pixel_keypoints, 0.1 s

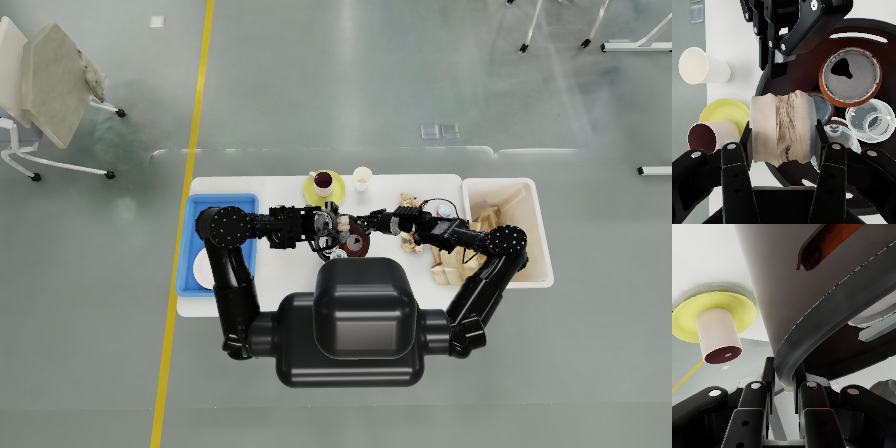R 79 -14 1186, -71 -9 70, -62 57 -55, 15. L 11 -1 1125, 34 -1 94, 2 100 0, 49. Camera 1375, 0 -29 -96

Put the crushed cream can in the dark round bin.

R550499500524491498520497502 L497510536506511536506499534
